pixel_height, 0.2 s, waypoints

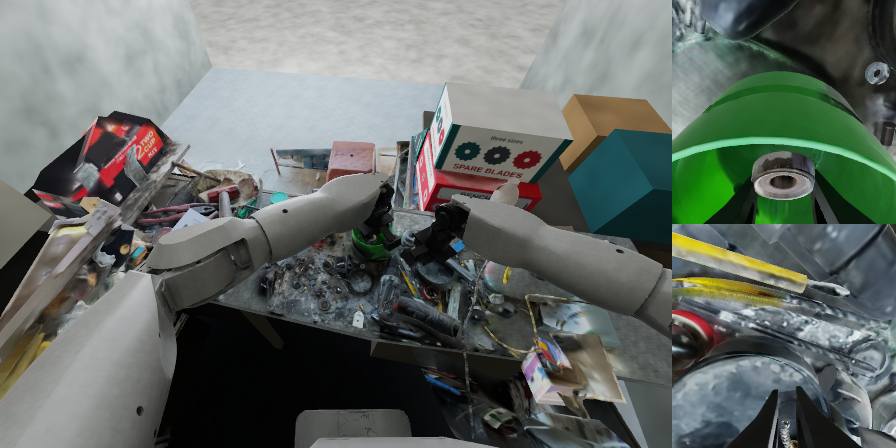R 246 718 368, -10 99 -6, -51 0 86, 11. L 96 717 453, 0 100 0, -86 0 -52, 32. Base. Head 0 55. Camera 767, -1 82 57, 100 1 0

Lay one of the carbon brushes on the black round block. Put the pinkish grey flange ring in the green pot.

R424261049500500500495 L370237044500500500495
